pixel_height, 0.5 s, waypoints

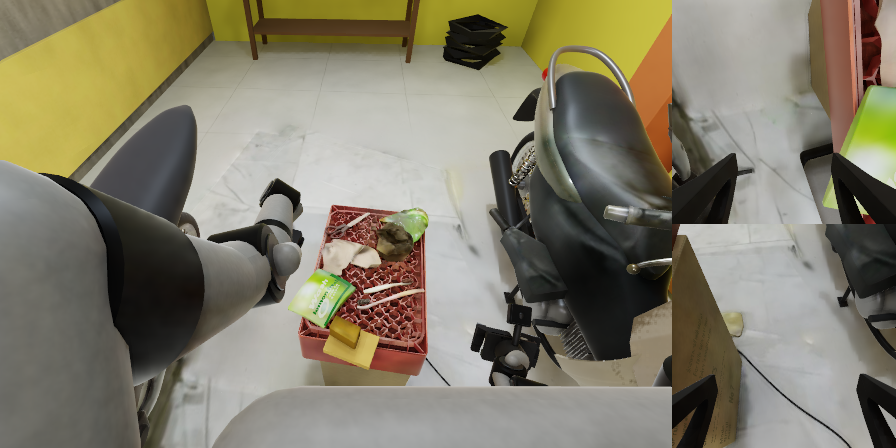R 392 762 372, 21 57 79, 97 0 -25, 89. L -133 663 527, 5 98 17, 95 1 -31, 59. Base. Camera 1374, 0 72 69, 100 0 0

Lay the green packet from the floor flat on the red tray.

done
